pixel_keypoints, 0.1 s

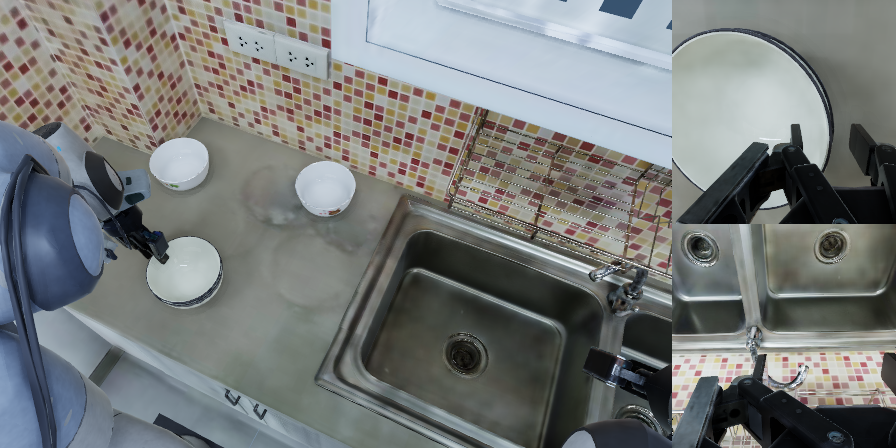R 366 188 570, 18 13 97, -91 -36 22, 88. L -381 67 990, 22 60 77, -88 -21 42, 42. Camera 962, 0 -53 -85

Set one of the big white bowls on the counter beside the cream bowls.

L288494499311541498330550500
